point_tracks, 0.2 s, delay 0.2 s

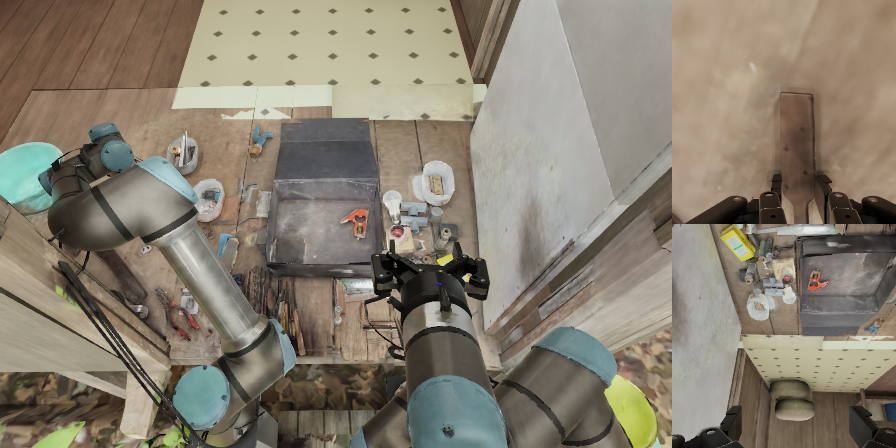R 128 33 594, 10 -46 88, -100 -4 9, 87. L -587 -2 1279, 18 82 54, 92 -34 21, 30. Camera 1086, -1 -54 -84
0: (432.4, 297.1, 0.488)
1: (460.7, 248.1, 0.589)
2: (386.6, 245.0, 0.599)
10: (133.5, 190.5, 1.215)
11: (158.6, 220.8, 1.285)
12: (142.4, 226.1, 1.274)

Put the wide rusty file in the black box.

10: (131.1, 185.6, 1.205)
11: (151.5, 218.0, 1.272)
12: (145.1, 220.1, 1.268)
